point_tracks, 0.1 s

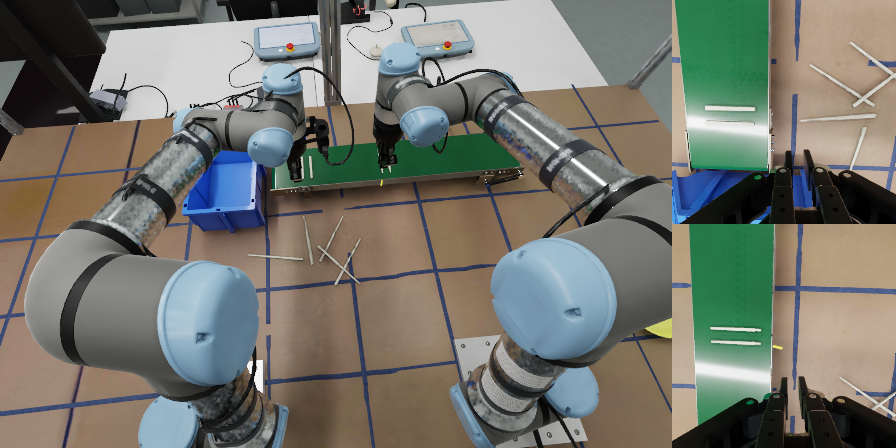R 128 -167 917, 2 46 89, 15 87 -46, 14. L -106 -130 922, 2 47 88, 15 87 -46, 16. Camera 946, -2 -46 -89
0: (388.3, 131.2, 0.811)
1: (381.7, 157.6, 0.925)
2: (384.5, 167.4, 0.910)
10: (291.2, 146.6, 0.816)
11: (297.7, 181.4, 0.913)
12: (296.4, 170.9, 0.930)

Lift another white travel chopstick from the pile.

0: (387.8, 132.0, 0.804)
1: (381.9, 158.2, 0.919)
2: (383.9, 168.3, 0.903)
10: (290.9, 147.8, 0.810)
11: (297.0, 182.8, 0.908)
12: (296.6, 172.0, 0.925)
